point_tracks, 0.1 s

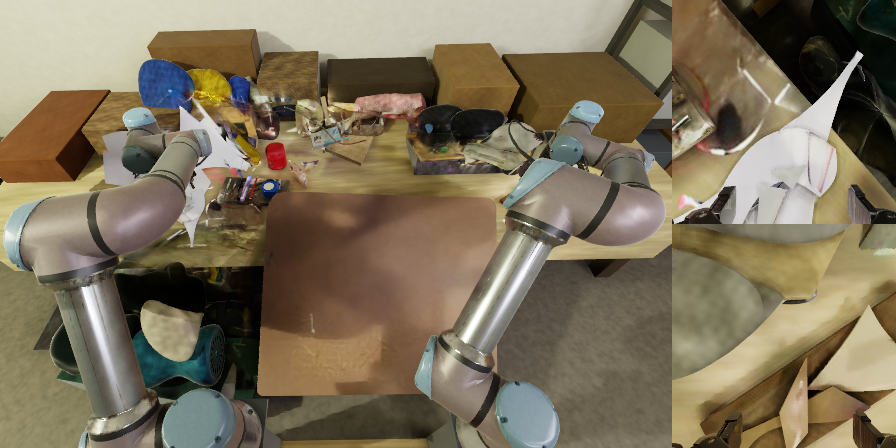R 702 -145 1186, 1 55 84, 100 -1 -1, 88. L -540 -101 1166, 2 63 78, -65 60 -47, 88. Camera 922, -2 -63 -78
0: (551.9, 159.0, 1.085)
1: (518.8, 183.3, 1.186)
2: (549.4, 182.8, 1.185)
10: (166.6, 169.0, 1.073)
11: (167.2, 203.9, 1.141)
12: (194.0, 186.6, 1.191)

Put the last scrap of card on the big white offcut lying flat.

done
